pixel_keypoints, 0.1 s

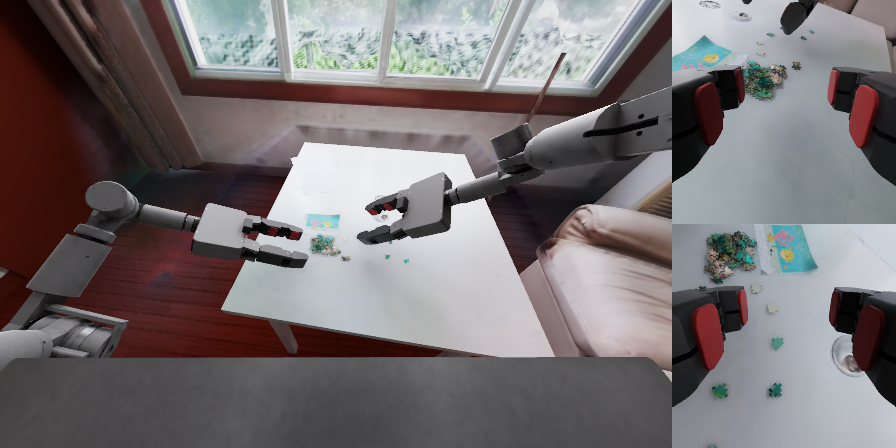R 110 2 806, -63 23 74, 30 -81 51, 106. L -117 71 734, 87 24 43, 20 62 -76, 106. Base. Camera 665, 0 -67 -75

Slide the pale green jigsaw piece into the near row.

R558488501526523501534480501 L426521500 B500500500
